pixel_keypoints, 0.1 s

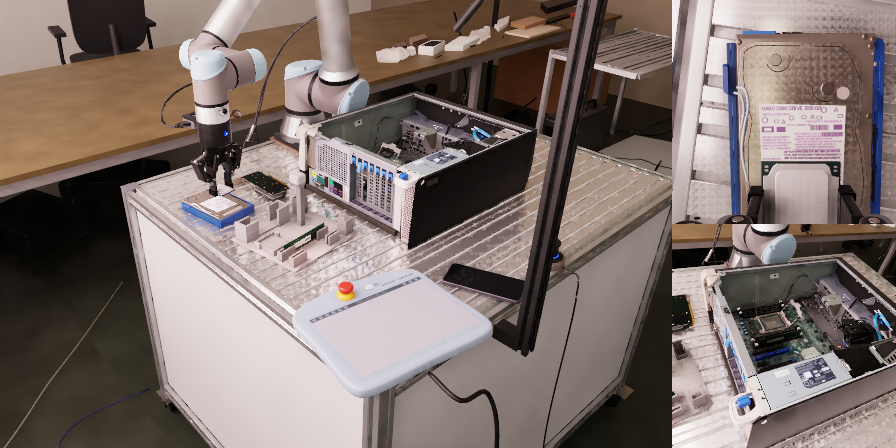R -278 -90 1484, 1 86 50, 65 -39 66, 45. Camera 746, 0 -87 -50

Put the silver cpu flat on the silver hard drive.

R374388528376458536383452518
